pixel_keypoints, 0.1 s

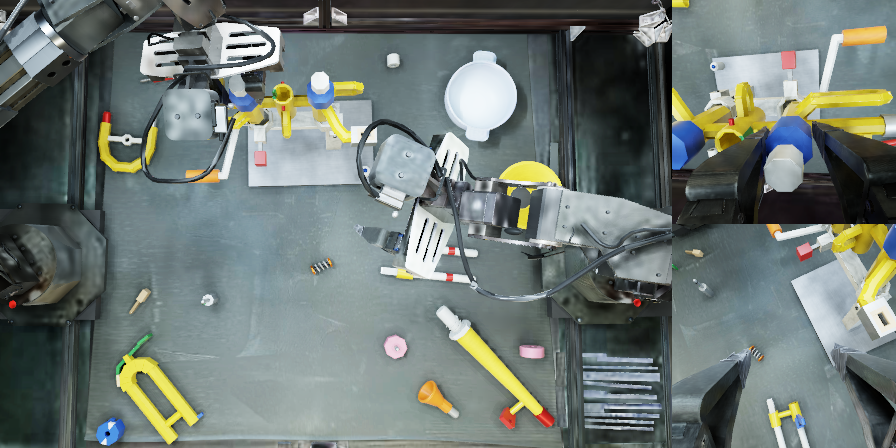R 43 -27 586, -67 -10 73, 34 -92 18, 62. L -116 -157 608, 13 31 94, -99 3 13, 33. Camera 857, 2 -8 -100

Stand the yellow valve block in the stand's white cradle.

R620479500525514500547421500 L377217511404315505419314512
